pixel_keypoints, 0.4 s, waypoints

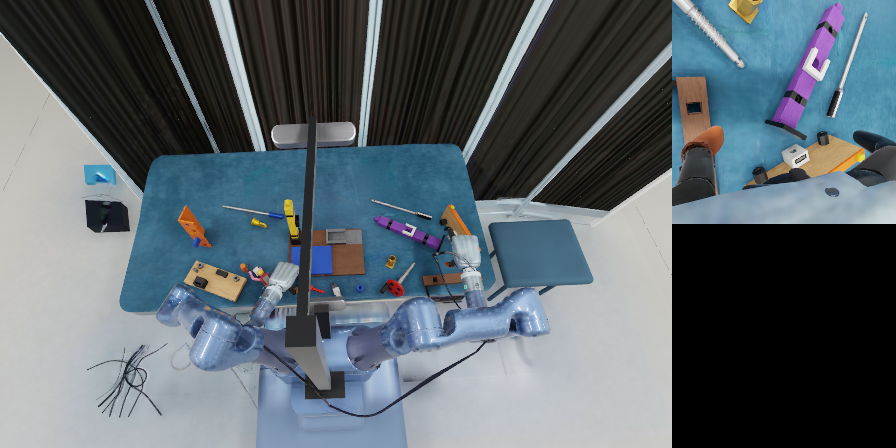R 374 80 1194, -30 1 96, -5 -100 -1, 102, tips -1 74 136, -7 164 134, -13 79 74, -29 85 66, -47 88 59. L -129 220 1279, 49 51 71, 29 -86 42, 15, tips -3 104 109, 14 121 132, 23 76 91, 36 82 76, 55 87 71. Camera 1265, -1 -48 -88

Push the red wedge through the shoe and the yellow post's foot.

L434550477456568476454576480
